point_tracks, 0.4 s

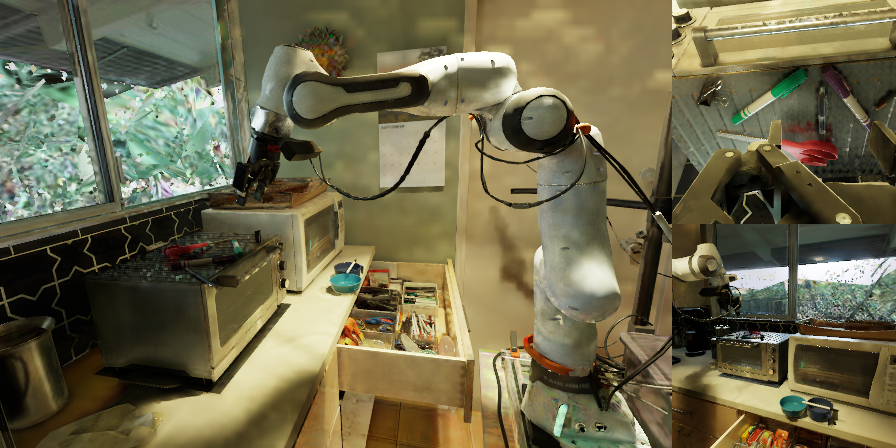R -205 -57 796, -35 86 36, -35 24 -90, 67. Camera 517, -4 -97 -23
0: (263.8, 153.0, 0.753)
1: (260.1, 197.3, 0.836)
2: (238.6, 203.6, 0.757)

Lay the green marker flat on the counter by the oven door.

0: (250.0, 171.6, 0.771)
1: (251.5, 213.3, 0.849)
2: (233.4, 216.9, 0.813)
